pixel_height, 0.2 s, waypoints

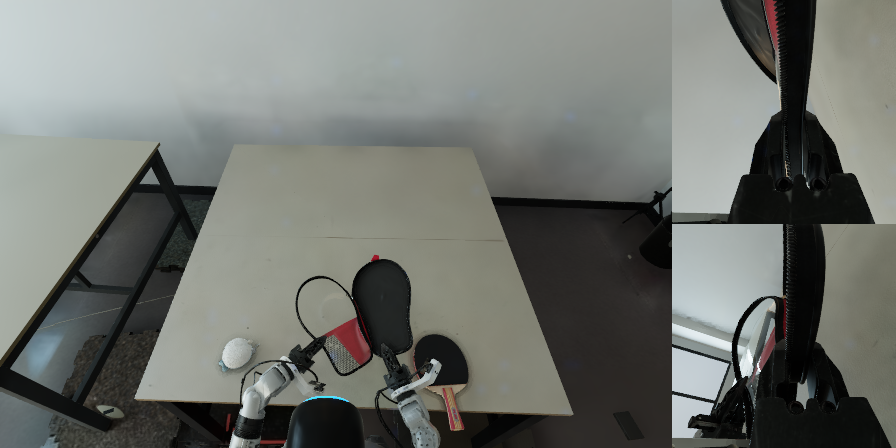R 123 899 363, -32 2 95, 41 90 12, 14. L -44 896 385, 69 15 71, -28 96 7, 12. Camera 1034, -1 74 67, 100 1 0

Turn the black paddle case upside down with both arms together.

R386345161507501479486 L323338152502499491488
